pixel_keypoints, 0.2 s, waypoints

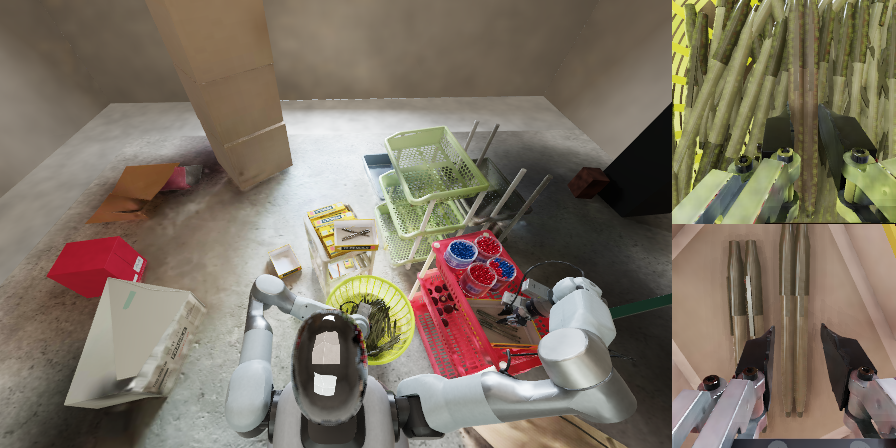R 604 349 952, -19 52 83, 52 -67 53, 30. L 129 467 1216, 17 30 94, 92 29 -27, 17. Camera 1556, -2 -63 -77

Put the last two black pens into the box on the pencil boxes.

R688629500661651497663630503 L525647490530645492525643489
